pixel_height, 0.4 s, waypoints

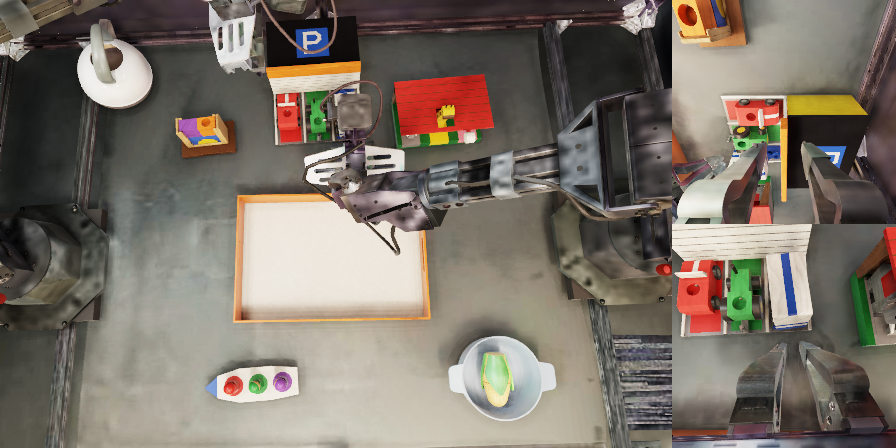R 14 695 292, -4 74 67, 100 0 7, 14. L -130 600 407, 25 97 2, -7 0 100, 31. Camera 725, -2 98 22, 100 2 0

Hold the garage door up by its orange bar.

R351147030500500500499 L263064106500500500501
